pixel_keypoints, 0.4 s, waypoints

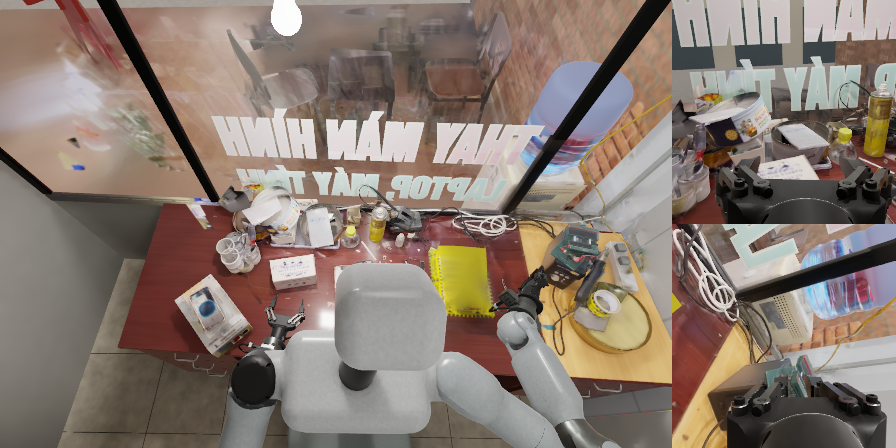R 681 151 1189, 58 -46 67, 35 -60 -72, 22. L -158 256 1234, 18 -68 71, 98 15 -10, 89. Camera 1423, -2 -52 -86

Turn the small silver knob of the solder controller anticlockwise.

R690591476694565476701556483
